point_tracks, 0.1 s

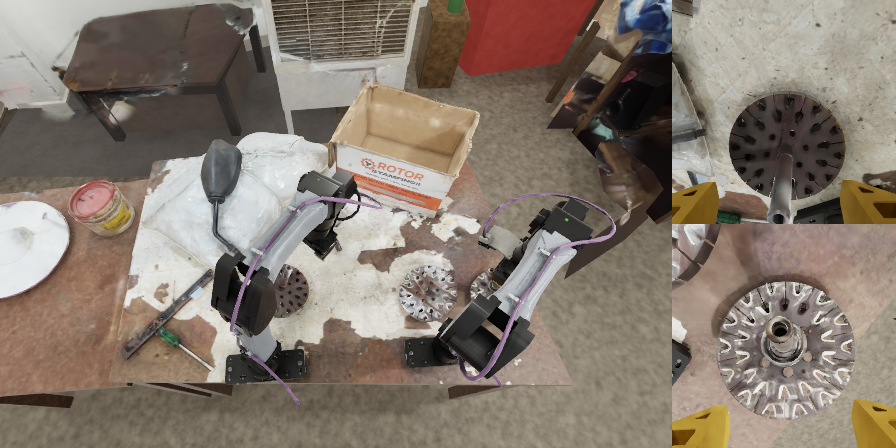R 409 108 833, 5 39 92, 68 -68 26, 56. L -66 51 884, -23 44 87, 77 63 -12, 55. Camera 976, -2 -49 -87
0: (533.3, 253.8, 0.723)
1: (500.5, 281.5, 0.824)
2: (518.5, 258.4, 0.843)
10: (318.5, 223.0, 0.780)
11: (320.8, 253.9, 0.879)
12: (298.1, 234.9, 0.888)

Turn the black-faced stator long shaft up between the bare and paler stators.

0: (533.3, 253.8, 0.723)
1: (500.5, 281.5, 0.823)
2: (518.4, 258.5, 0.843)
10: (324.9, 218.3, 0.785)
11: (323.9, 249.5, 0.885)
12: (307.1, 225.4, 0.900)
